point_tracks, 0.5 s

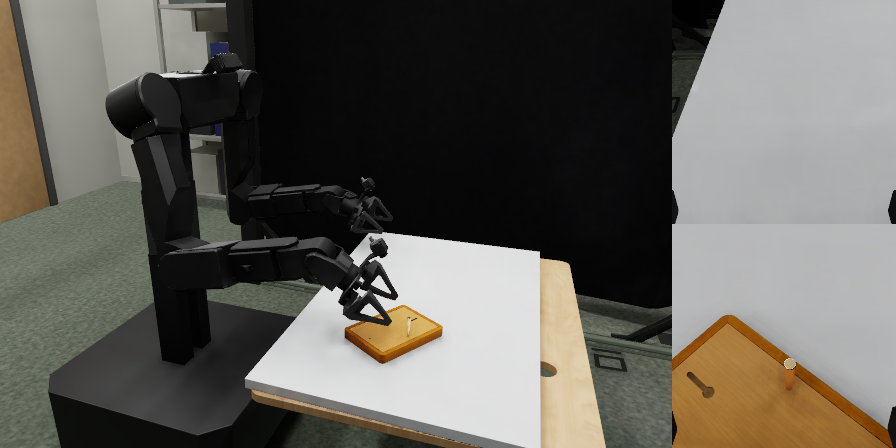R 104 163 1013, 81 59 1, -23 33 -91, 99. L 140 -1 1497, 87 46 -18, -36 35 -86, 99. Camera 581, 0 -94 -34
0: (339.6, 270.7, 1.011)
1: (392.7, 293.0, 1.067)
2: (384.4, 322.2, 0.958)
10: (347.9, 205.1, 1.518)
11: (378.1, 231.1, 1.445)
12: (389.6, 216.8, 1.549)

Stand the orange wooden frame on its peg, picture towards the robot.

0: (342.1, 275.3, 1.008)
1: (394.0, 298.2, 1.066)
2: (386.5, 328.2, 0.957)
